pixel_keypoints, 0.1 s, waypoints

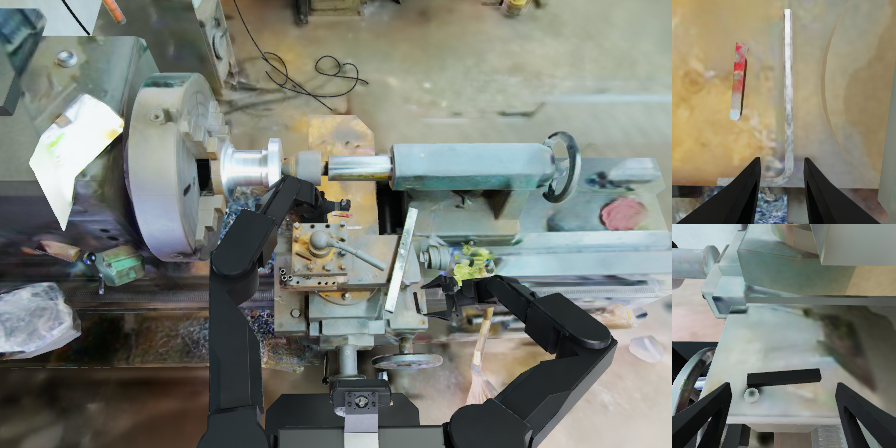R 256 219 1291, -90 20 40, -2 -91 42, 76. L -40 -7 1305, 25 37 89, 1 92 -38, 31. Camera 2188, 1 -42 -91

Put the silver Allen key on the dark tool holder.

R632606500591642499588588501 L473473505486512503486484506
